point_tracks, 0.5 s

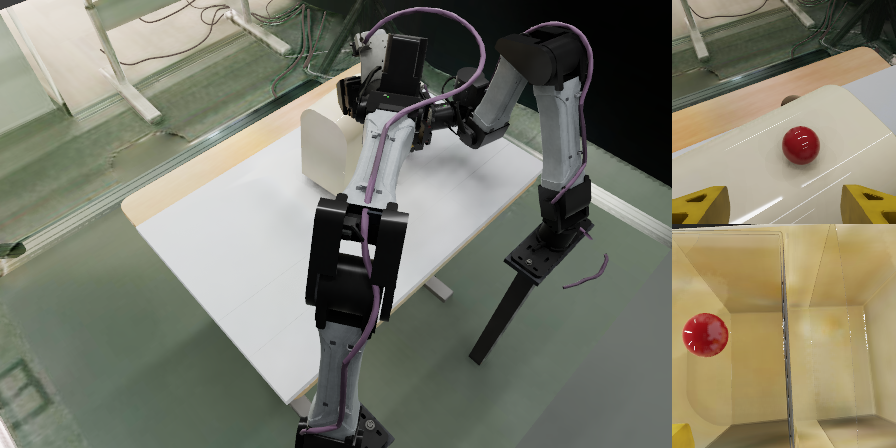R 120 -218 1052, -97 19 -13, 1 61 79, 78. L 44 -243 855, -28 -42 86, 95 -24 19, 43. Camera 816, 0 -60 -80
0: (442.6, 116.1, 1.068)
1: (392.8, 106.6, 1.014)
2: (389.2, 141.4, 1.091)
10: (385.5, 101.1, 0.752)
11: (377.1, 84.3, 0.861)
12: (343.8, 90.8, 0.849)

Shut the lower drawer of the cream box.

0: (438.3, 117.0, 1.065)
1: (388.9, 109.2, 1.007)
2: (385.7, 144.3, 1.084)
10: (385.5, 101.0, 0.752)
11: (377.1, 84.3, 0.861)
12: (343.9, 90.8, 0.849)
